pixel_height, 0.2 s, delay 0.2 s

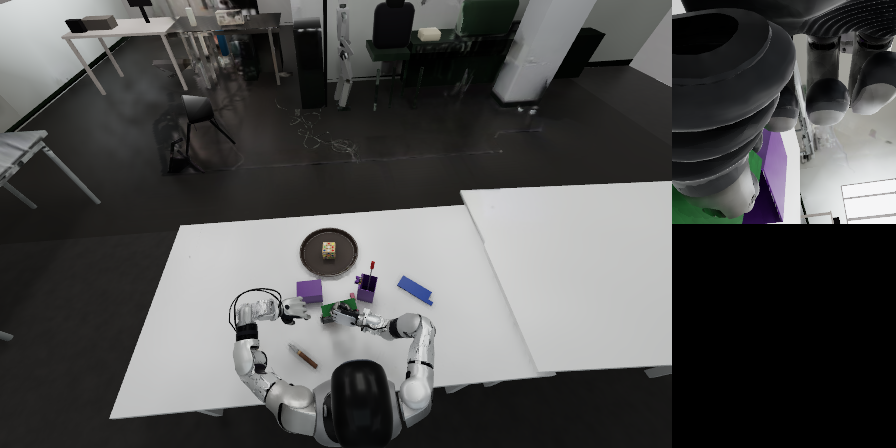R -8 981 421, -22 38 90, 97 2 23, 19, tips -6 -84 130, -7 -116 130, 4 -79 86, 19 -84 84, 33 -87 74. L -146 942 350, 1 100 0, 95 -1 32, 33, tips -13 74 135, -14 120 134, -1 79 85, 14 83 83, 28 83 77. Camera 1062, -1 77 64, 100 2 0

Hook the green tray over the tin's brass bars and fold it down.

R338307084501498502481t500500500i500500500m500500500r500500500 L299320121500500500502t500500500i500500500
